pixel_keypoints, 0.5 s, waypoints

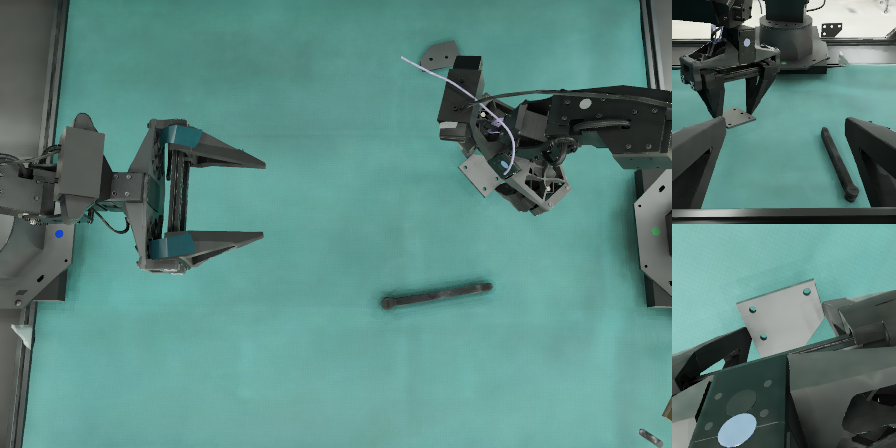R 195 -69 776, -15 14 98, -66 -75 1, 53. L -86 -25 594, 100 2 3, -2 98 -20, 65. Camera 805, -2 -20 -98

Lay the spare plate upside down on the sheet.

R719410429631446412623407401 L332462515449527512451404511
